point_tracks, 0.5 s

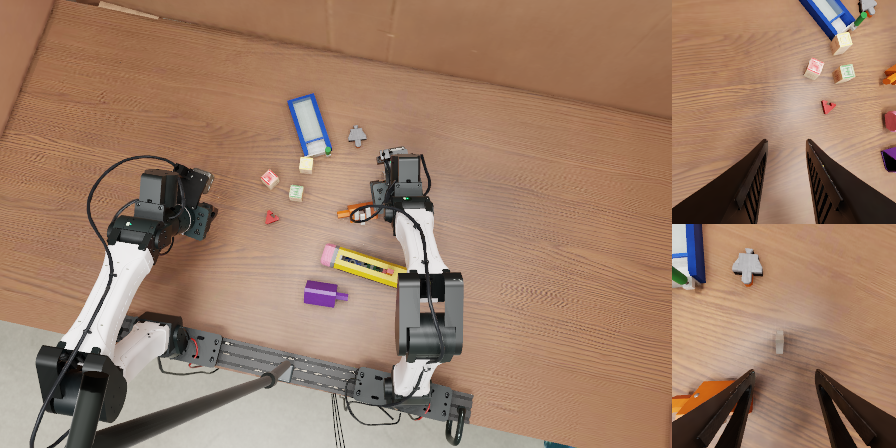R 128 -82 1173, -5 -26 96, 98 -18 0, 62. L -275 -29 1080, 24 -19 95, 93 33 -17, 37. Camera 1172, 0 -24 -97
0: (401.3, 198.8, 1.057)
1: (374.7, 190.8, 1.173)
2: (410.2, 184.4, 1.173)
10: (172.9, 220.4, 0.966)
11: (216.2, 214.5, 1.075)
12: (192.0, 205.6, 1.085)

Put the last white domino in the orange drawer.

0: (401.2, 199.0, 1.055)
1: (373.1, 190.2, 1.169)
2: (408.6, 184.1, 1.171)
10: (173.0, 220.5, 0.966)
11: (216.4, 214.6, 1.075)
12: (191.9, 205.6, 1.085)
